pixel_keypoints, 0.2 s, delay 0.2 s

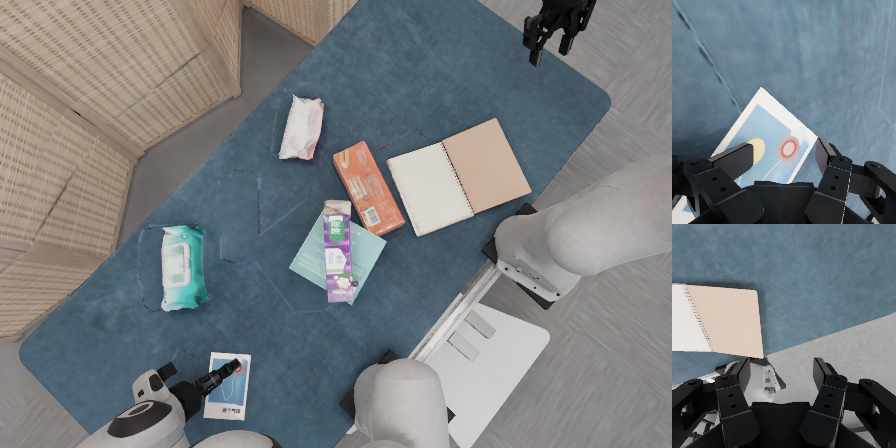R 446 -356 801, 19 62 76, 93 -37 6, 59. L -255 340 891, 46 -17 87, 68 -56 -47, 60. Camera 956, -1 -19 -98

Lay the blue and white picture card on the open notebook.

R727154500695256500730235500 L368805476419747478397768481
